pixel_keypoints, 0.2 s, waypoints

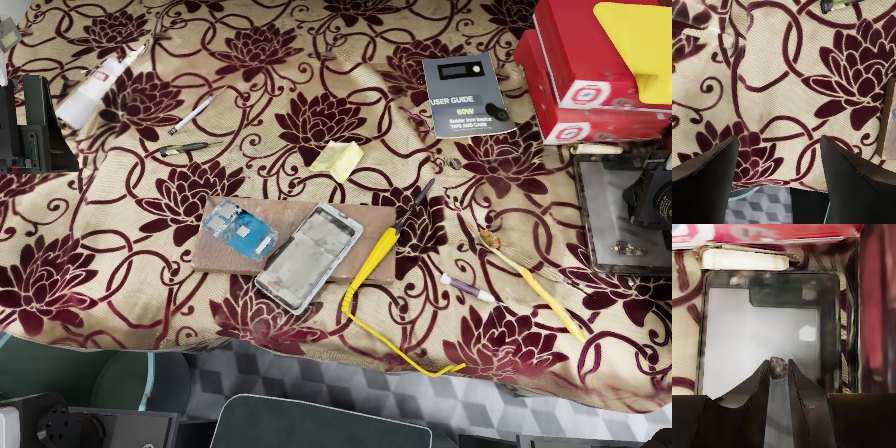R 440 -47 587, 15 -50 85, 99 1 -16, 14. L -355 -78 488, 5 -15 99, 100 2 -4, 61. Camera 558, -3 -43 -90

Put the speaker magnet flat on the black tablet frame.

R844513495787448494810448495 L126404500241405500182405500
